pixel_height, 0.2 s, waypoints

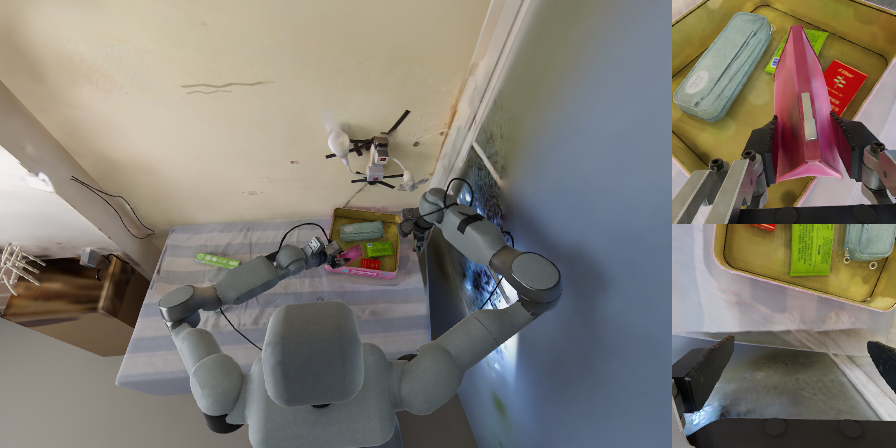R 267 1164 662, -2 98 21, -11 -21 97, 100. L 24 1253 633, 62 69 37, 53 -2 -85, 36. Camera 1357, -1 85 53, 100 1 0

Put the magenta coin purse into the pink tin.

R412238193500500500501 L352252103501503499464
